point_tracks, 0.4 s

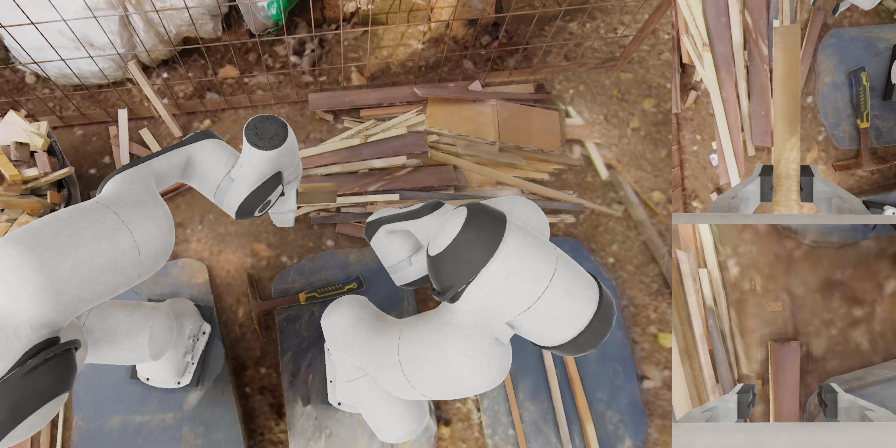R 232 53 1045, 0 7 100, -22 97 -7, 54. L -112 -81 883, -1 23 97, 4 97 -23, 20. Camera 1098, 0 -23 -97
0: (432.1, 242.3, 0.925)
1: (424.0, 230.2, 1.048)
2: (418.4, 256.8, 1.043)
10: (280.2, 169.3, 0.766)
11: (287.2, 196.8, 0.879)
12: (287.0, 180.3, 0.888)

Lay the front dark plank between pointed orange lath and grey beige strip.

0: (428.0, 242.1, 0.961)
1: (420.8, 230.5, 1.083)
2: (415.2, 256.1, 1.078)
10: (280.1, 169.2, 0.766)
11: (287.1, 192.6, 0.881)
12: (287.0, 184.4, 0.886)
